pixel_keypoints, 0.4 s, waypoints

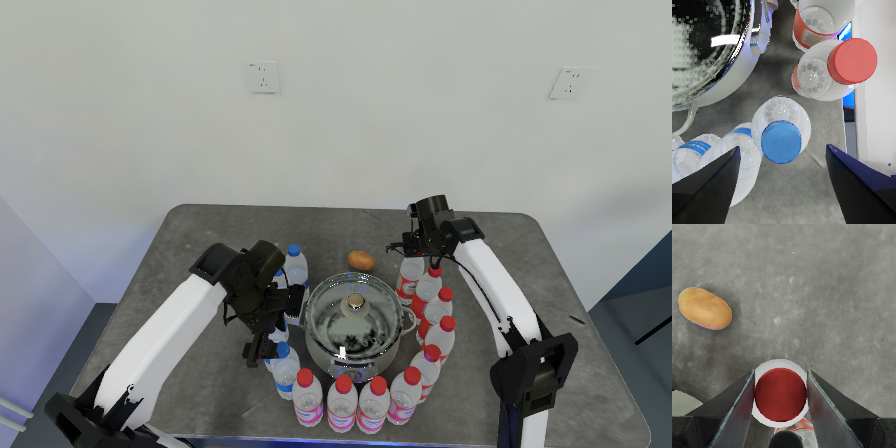R 208 60 880, -5 17 98, 100 -6 6, 31. L -114 230 673, 24 71 66, -12 70 -71, 53. Camera 890, 1 -70 -71

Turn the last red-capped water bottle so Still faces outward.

R606524508572544491584534506 L418624500438704497447648503
